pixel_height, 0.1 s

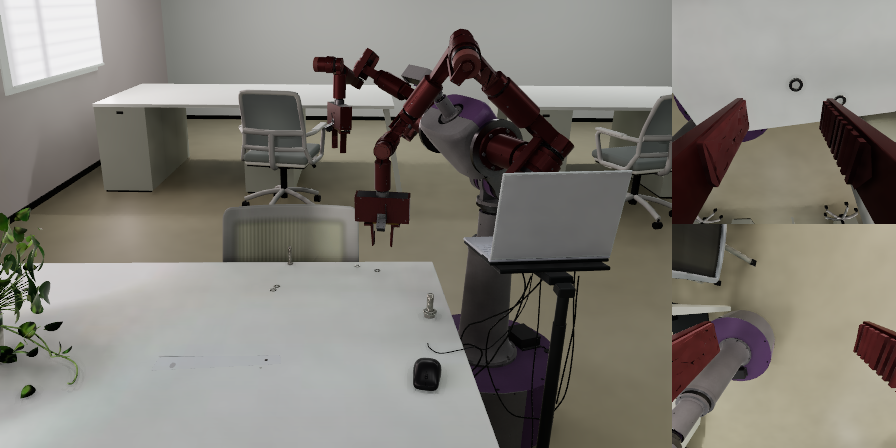R 11 533 2296, -1 100 -4, -30 3 95, 92. L 142 709 1791, 3 99 15, -99 1 17, 48. Camera 816, 0 34 94, 100 0 0

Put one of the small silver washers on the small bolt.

R339147283500500500500 L379242095500481500500
